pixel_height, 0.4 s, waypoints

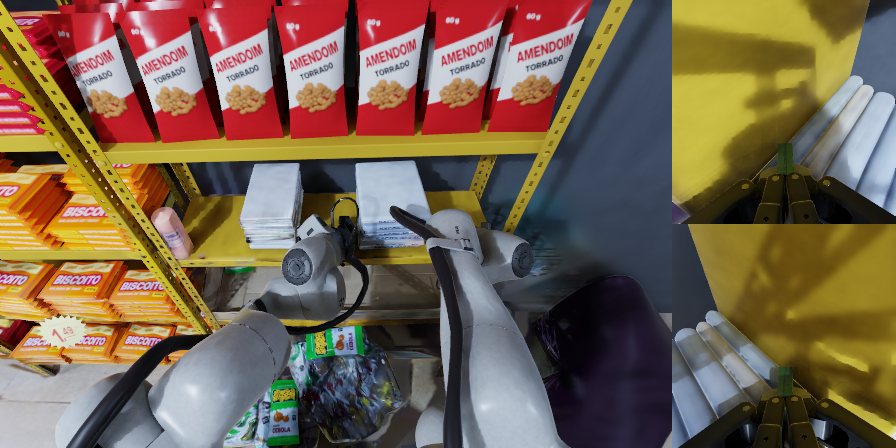R 226 736 614, -33 60 73, -1 77 -64, 0. L 28 733 608, 35 59 72, 0 -77 64, 0. Camera 752, -3 75 66, 100 3 0

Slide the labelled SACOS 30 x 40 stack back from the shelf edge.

R422233019501499500501 L355236022501500501499
